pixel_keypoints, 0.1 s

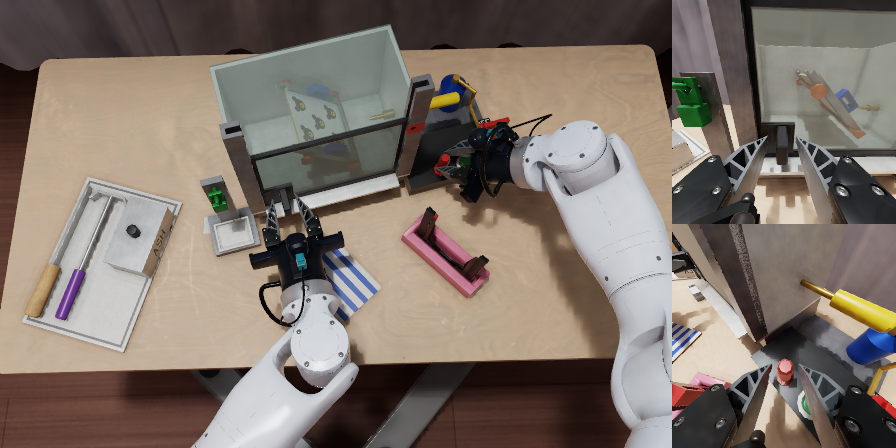R 183 -105 1004, -62 -11 78, 49 -83 28, 31. L -79 -30 944, -26 -83 50, 96 -25 8, 35. Camera 990, 0 -32 -95

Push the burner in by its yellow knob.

R669408498602426498616386499 L468572501469467501433481501
